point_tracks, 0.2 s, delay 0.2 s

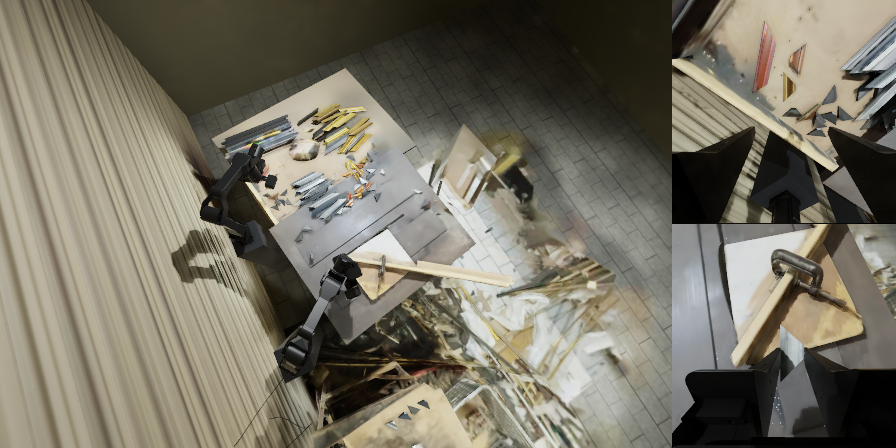R 76 223 1190, 47 3 88, 36 91 -22, 24. L -367 -195 1294, 0 22 98, 96 27 -6, 86. Camera 1340, 0 -24 -97
0: (340.8, 278.0, 1.084)
1: (351.2, 269.3, 1.195)
2: (354.9, 278.6, 1.185)
10: (253.0, 173.8, 1.177)
11: (270.7, 186.6, 1.291)
12: (250.0, 180.8, 1.297)

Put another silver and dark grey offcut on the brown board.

0: (345.5, 306.3, 1.058)
1: (357.3, 297.5, 1.166)
2: (359.2, 306.9, 1.156)
10: (252.9, 173.8, 1.177)
11: (270.7, 186.6, 1.291)
12: (250.0, 180.8, 1.297)
